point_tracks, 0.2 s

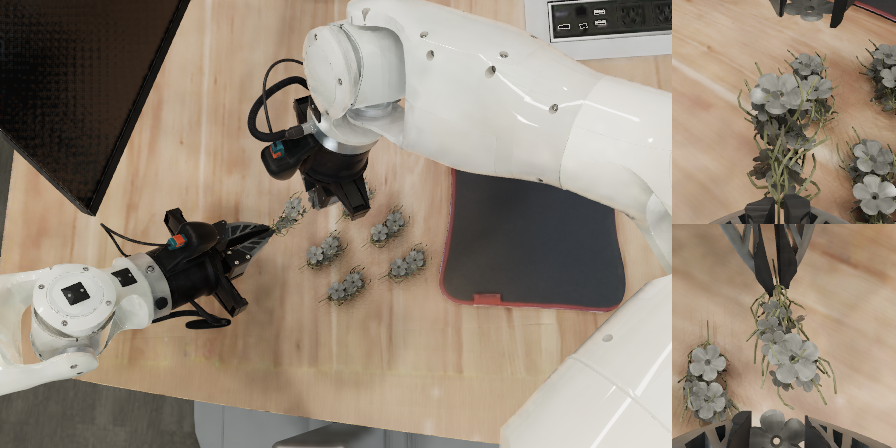R -21 -39 774, -22 41 88, -44 -85 29, 19. L -92 14 814, 71 -32 62, 60 75 -29, 4. Camera 842, -17 -23 -96
0: (341.8, 138.1, 0.668)
1: (325.9, 205.4, 0.768)
2: (311.7, 177.9, 0.780)
10: (179.9, 270.9, 0.740)
11: (267.7, 242.6, 0.811)
12: (257.1, 228.4, 0.818)

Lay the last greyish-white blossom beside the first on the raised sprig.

0: (336.6, 136.8, 0.666)
1: (317.4, 197.2, 0.770)
2: (310.3, 183.1, 0.775)
10: (179.9, 270.9, 0.740)
11: (266.9, 241.5, 0.812)
12: (257.9, 229.4, 0.817)
